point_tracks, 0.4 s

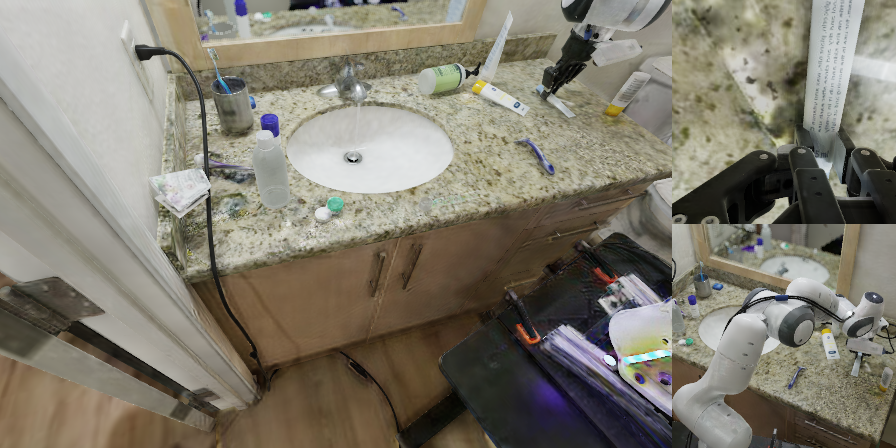R 611 -375 936, -7 55 83, -91 31 -27, 19. Camera 509, 3 -61 -79
0: (576.7, 52.8, 0.835)
1: (553.0, 92.5, 0.941)
2: (543.1, 95.2, 0.930)

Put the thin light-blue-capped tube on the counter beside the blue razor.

0: (596.6, 31.4, 0.760)
1: (566.1, 78.0, 0.863)
2: (560.5, 79.3, 0.857)
